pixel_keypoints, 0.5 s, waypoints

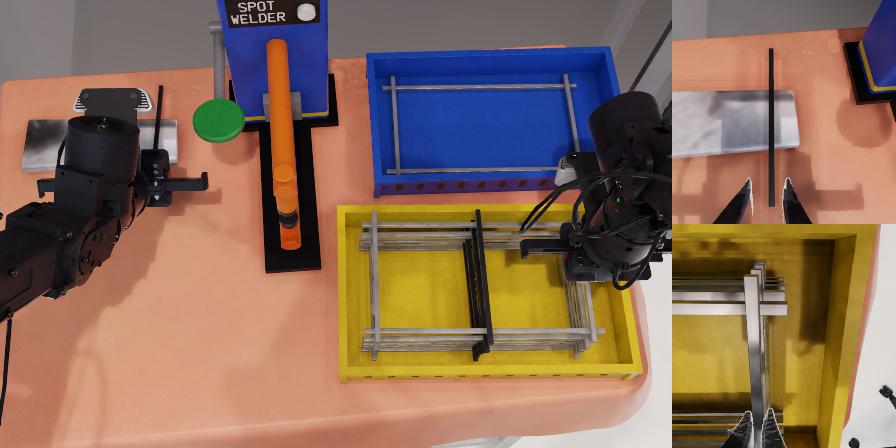R 261 55 839, -1 42 91, 100 0 1, 5. L -215 -65 893, 0 -35 94, 100 -1 -1, 16. Camera 868, 1 -41 -91

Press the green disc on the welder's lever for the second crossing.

R783515516737584514756584514 L278465500320412500292412500
